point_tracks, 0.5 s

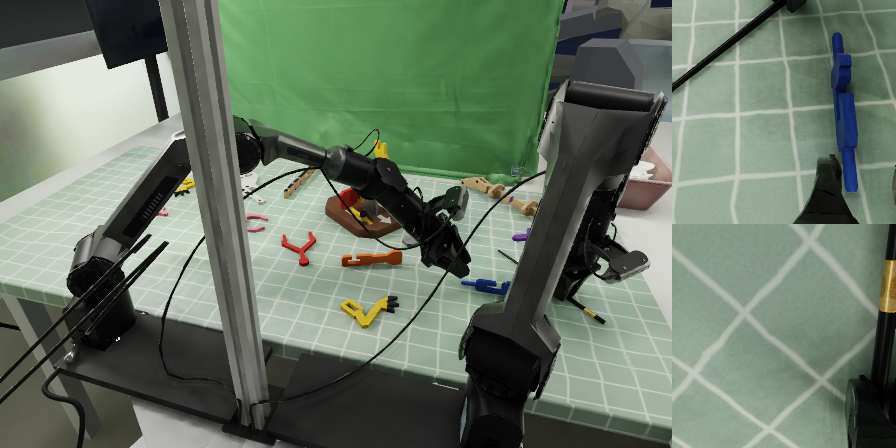R 414 122 778, 2 84 53, -88 26 -39, 15. L 231 72 783, 73 67 13, -35 52 -78, 33. Camera 531, 0 -84 -54
0: (584.3, 236.2, 0.713)
1: (571.5, 288.1, 0.785)
2: (558.3, 294.5, 0.771)
10: (416.6, 219.0, 0.768)
11: (461.2, 272.4, 0.763)
12: (464.7, 255.2, 0.804)

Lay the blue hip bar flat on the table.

0: (584.3, 236.2, 0.713)
1: (571.4, 288.2, 0.784)
2: (558.4, 294.5, 0.771)
10: (416.9, 221.3, 0.770)
11: (461.0, 275.0, 0.764)
12: (464.5, 257.9, 0.805)
